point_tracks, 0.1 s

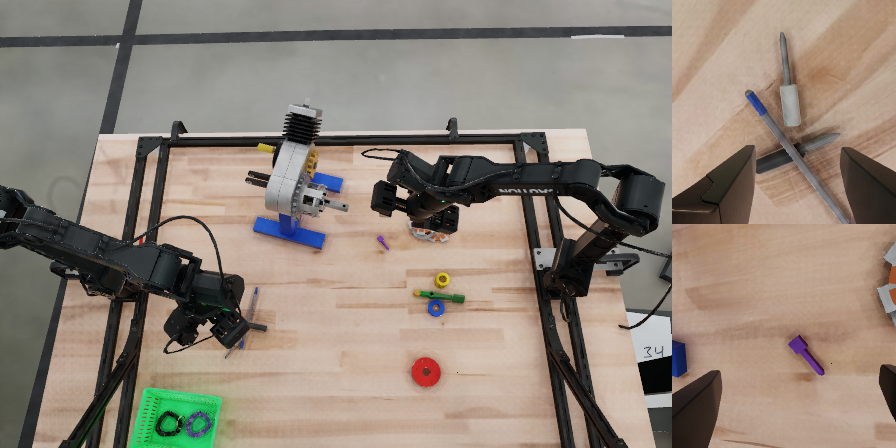R 133 -10 1039, -36 28 89, 92 28 28, 73. L -220 199 987, 25 56 79, -69 -46 55, 39. Camera 1053, -3 -38 -92
0: (428.5, 201.3, 0.932)
1: (379.1, 212.9, 1.025)
2: (417.6, 225.4, 1.052)
10: (198.9, 295.9, 0.892)
11: (219.0, 314.3, 1.003)
12: (235.5, 330.9, 0.970)

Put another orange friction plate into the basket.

0: (433.9, 187.0, 0.951)
1: (394.8, 203.7, 1.060)
2: (432.7, 224.7, 1.055)
10: (198.9, 295.8, 0.892)
11: (219.0, 314.2, 1.003)
12: (235.5, 330.7, 0.970)
